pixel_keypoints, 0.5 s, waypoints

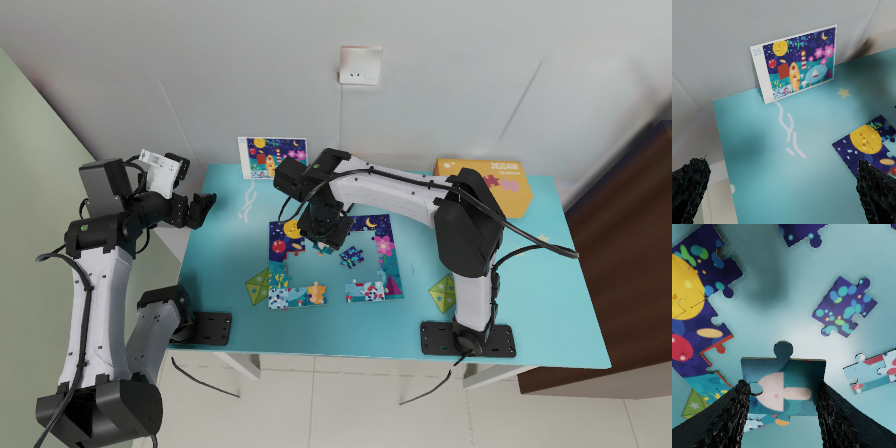R -24 41 826, -3 50 86, 91 36 -19, 44. L -295 -68 761, 35 -36 86, 90 37 -22, 94. Camera 826, 1 -50 -87

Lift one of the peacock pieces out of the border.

R481510538470535535486555535 L312480500
